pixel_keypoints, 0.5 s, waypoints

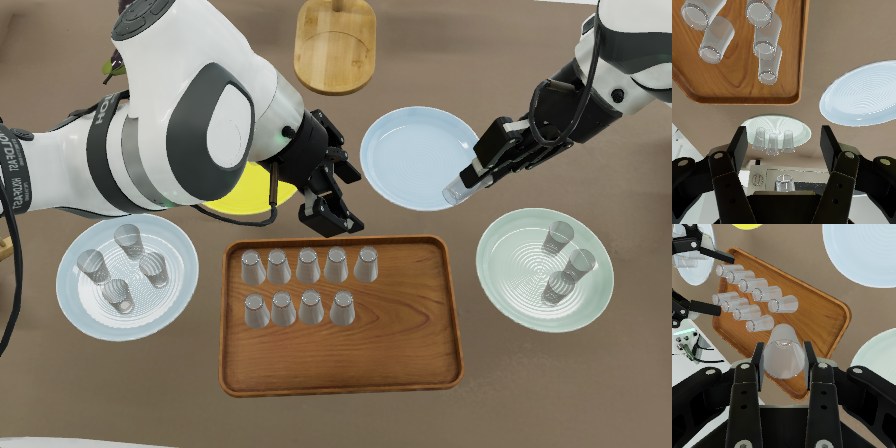R 164 -54 781, -59 50 63, 71 -3 70, 33. L 21 -26 815, 52 43 74, -2 -86 51, 68. Camera 850, 2 -49 -87

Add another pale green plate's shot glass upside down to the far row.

R669311574570374544577382517 L380330518471343485471430489
